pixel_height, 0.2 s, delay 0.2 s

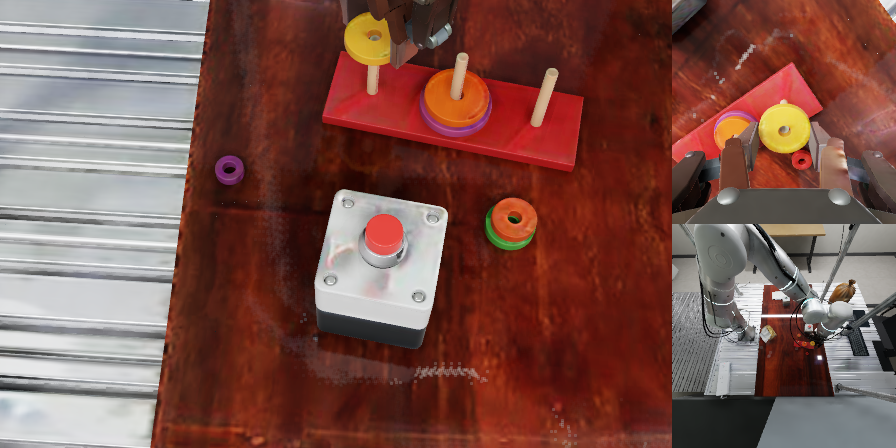R 30 473 385, 5 100 5, -67 0 74, 40. Camera 552, 0 89 45, 100 0 0

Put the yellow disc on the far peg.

R382033074500500500460
